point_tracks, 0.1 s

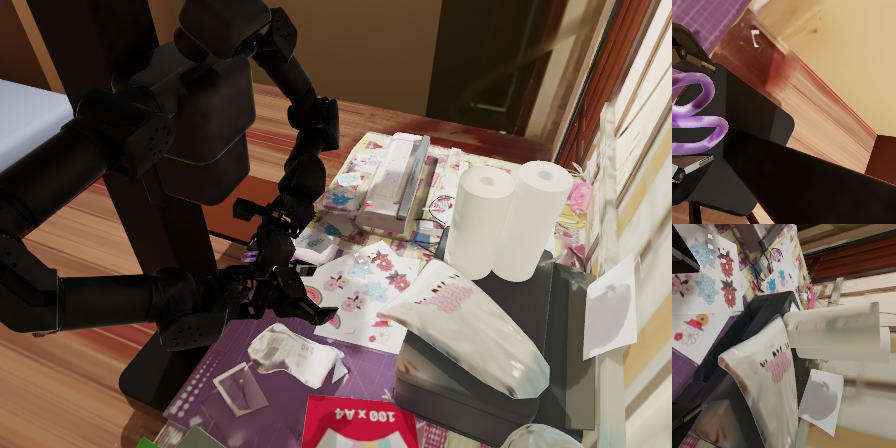R -11 132 922, 85 6 53, 38 63 -68, 107. L -224 97 1234, -59 64 49, -14 -68 72, 75. Camera 961, 0 -73 -68
0: (275.0, 291.8, 0.858)
1: (319.2, 268.5, 0.965)
2: (343.1, 315.1, 0.879)
10: (275.4, 232.0, 1.176)
11: (251.2, 247.9, 1.268)
12: (251.6, 274.2, 1.200)

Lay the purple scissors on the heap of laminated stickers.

0: (275.0, 291.7, 0.859)
1: (319.3, 268.5, 0.965)
2: (343.1, 315.1, 0.879)
10: (274.9, 228.6, 1.169)
11: (250.6, 247.0, 1.256)
12: (250.9, 269.1, 1.198)
